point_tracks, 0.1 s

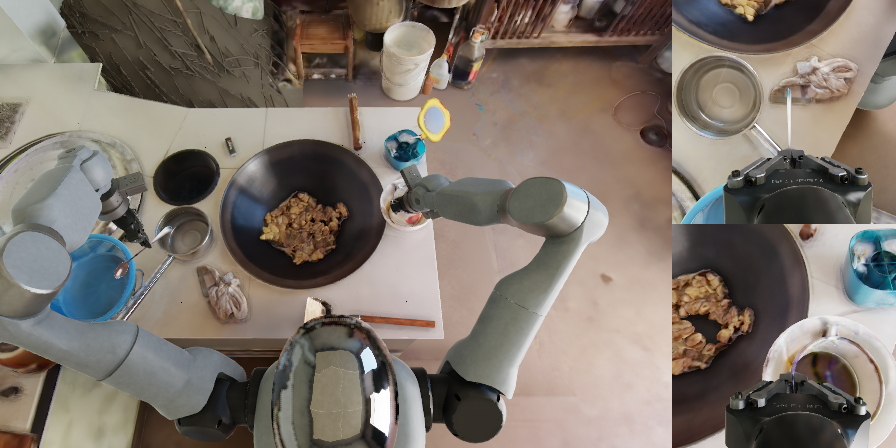R 185 -57 1251, -17 5 98, 90 -39 17, 4. L -489 56 1034, 4 52 85, 45 75 -48, 3. Camera 1210, -2 -42 -91
0: (407.4, 202.2, 1.133)
1: (391.0, 207.6, 1.249)
2: (397.6, 204.7, 1.253)
10: (126.9, 221.2, 0.932)
11: (150.4, 248.9, 1.029)
12: (148.5, 242.1, 1.040)

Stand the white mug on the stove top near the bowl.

0: (408.7, 197.3, 1.111)
1: (392.4, 202.7, 1.228)
2: (398.0, 200.2, 1.231)
10: (116.8, 224.0, 0.930)
11: (138.4, 251.2, 1.027)
12: (137.0, 245.1, 1.036)
